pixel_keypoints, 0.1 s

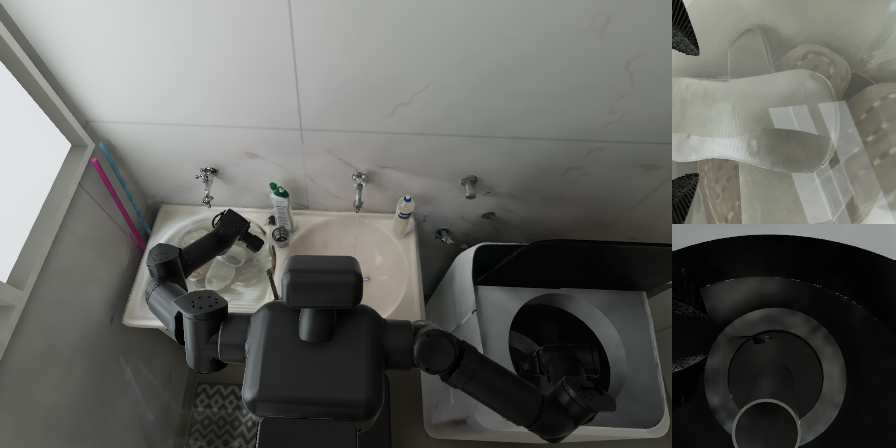R 630 486 1342, -1 41 91, 100 4 -1, 33. L -452 78 1551, -45 34 82, -39 75 -53, 95. Camera 1363, 1 -49 -87

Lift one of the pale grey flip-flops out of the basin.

R707713490679717491700718491 L389521518373554516390519517
